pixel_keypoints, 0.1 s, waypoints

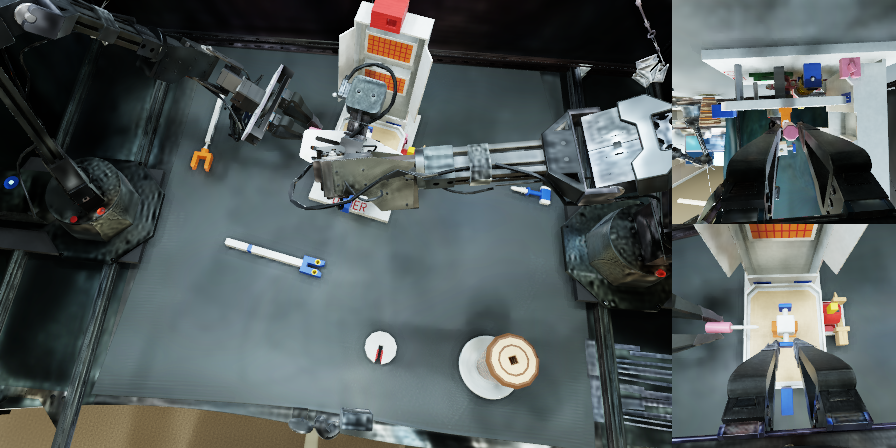R 41 -124 765, 20 -33 92, 95 28 -11, 13. L -38 -166 832, 81 45 36, 33 -87 36, 13. Camera 802, 1 -38 -93

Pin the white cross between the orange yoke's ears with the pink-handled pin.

R510413525519386519530391520 L421307501481356497477369503
